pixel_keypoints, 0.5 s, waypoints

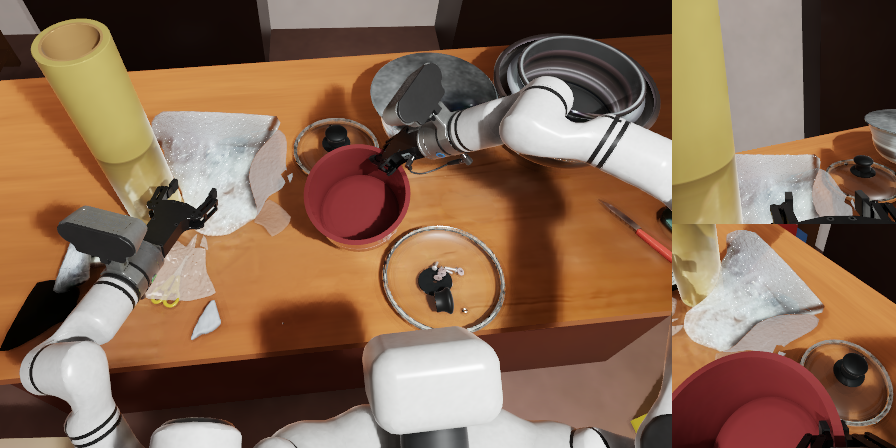R 72 -117 854, -50 5 87, 52 -79 34, 10. L -232 -51 795, 23 -65 73, 97 23 -10, 62. Camera 816, 0 -55 -83

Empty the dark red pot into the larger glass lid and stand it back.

R564389561521420554528411552
